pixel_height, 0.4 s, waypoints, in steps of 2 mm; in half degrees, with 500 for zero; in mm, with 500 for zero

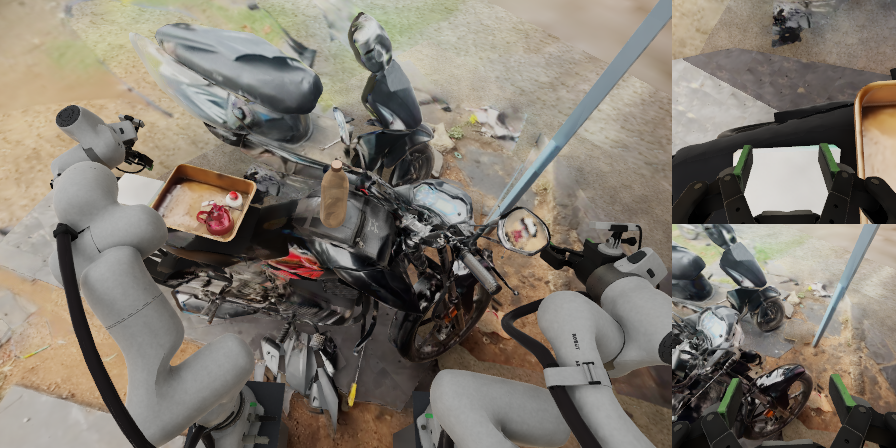R 544 751 444, 4 53 84, 100 -4 -3, 91. L -654 989 878, 6 93 36, 96 5 -28, 72. Camera 1950, 1 84 54, 100 -2 0

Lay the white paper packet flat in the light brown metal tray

L149173448502498501499
